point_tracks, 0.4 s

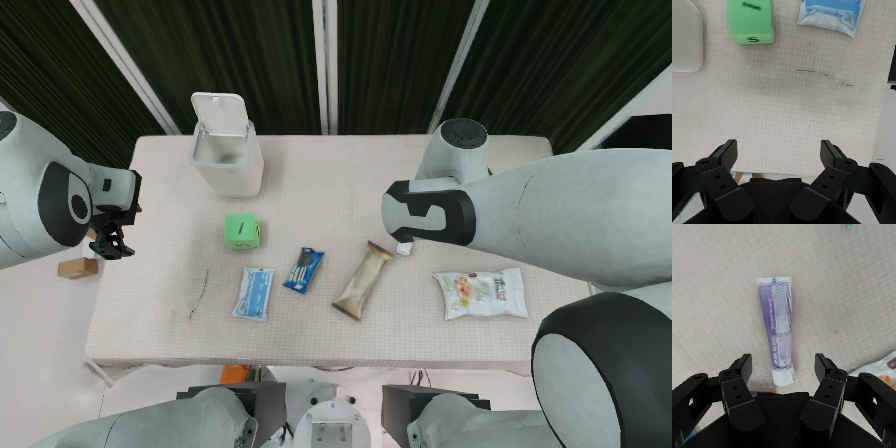R 195 -11 843, 1 39 92, 87 45 -19, 65. L -411 14 722, 0 38 93, 5 92 -38, 85. Camera 870, 0 -39 -92
0: (431.0, 195.9, 0.732)
1: (402.5, 211.5, 0.851)
2: (435.7, 227.5, 0.835)
10: (95.4, 205.3, 0.611)
11: (128.0, 255.7, 0.702)
12: (136.4, 207.1, 0.742)

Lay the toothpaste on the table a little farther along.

0: (428.5, 195.6, 0.744)
1: (399.9, 211.5, 0.862)
2: (433.1, 226.1, 0.848)
10: (34.6, 212.4, 0.574)
11: (77.3, 264.8, 0.665)
12: (89.4, 213.3, 0.705)
